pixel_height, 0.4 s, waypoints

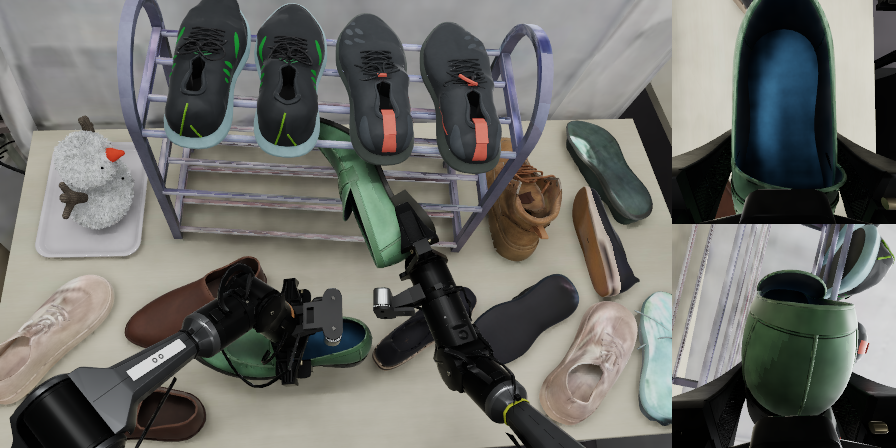R 172 756 376, -33 0 94, -26 -96 -9, 67. L 29 914 232, 35 94 1, 2 0 -100, 84. Camera 1046, 8 90 44, 100 -9 0

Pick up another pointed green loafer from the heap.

R436194282498540540461 L306341131500500500459
